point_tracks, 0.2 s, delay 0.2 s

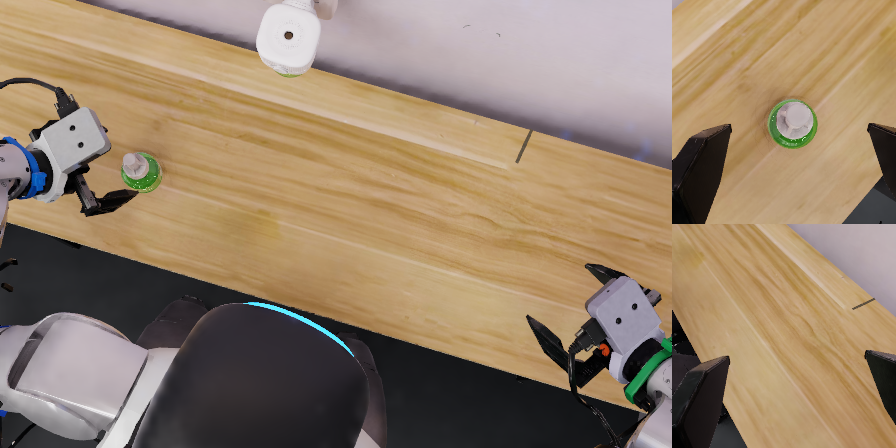R 236 76 920, -53 -51 68, 77 -63 13, 80. L -254 -70 1021, 57 -15 81, 47 87 -17, 80. Camera 1091, 0 -18 -98
0: (654.8, 369.2, 0.839)
1: (529.0, 328.2, 0.914)
2: (600.0, 266.7, 0.927)
10: (24.9, 173.6, 0.924)
11: (132.9, 200.1, 1.013)
12: (95.7, 125.6, 1.030)

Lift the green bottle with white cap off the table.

10: (41.0, 178.6, 0.961)
11: (143.6, 203.2, 1.050)
12: (107.6, 131.6, 1.066)
